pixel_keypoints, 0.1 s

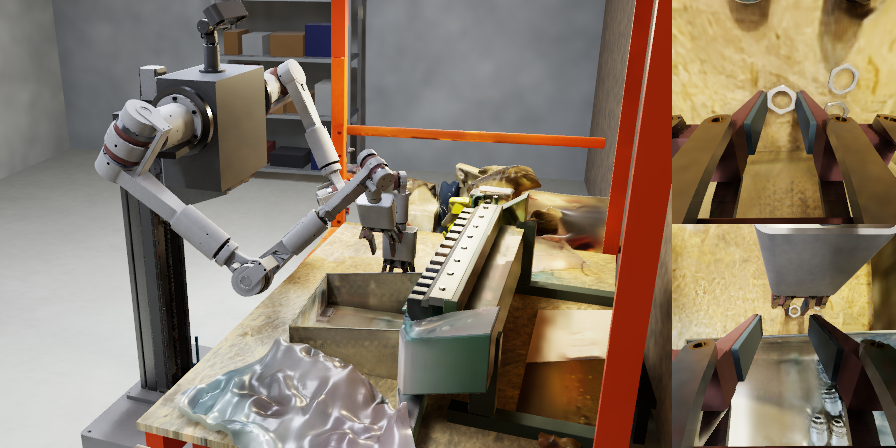R 119 66 1852, 16 65 74, 95 11 -30, 42. L 163 189 1957, -1 94 33, 95 11 -29, 27. Camera 869, 0 -94 -34

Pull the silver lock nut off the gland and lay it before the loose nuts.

R542492500534537501560541499 L563543500573609499549603501
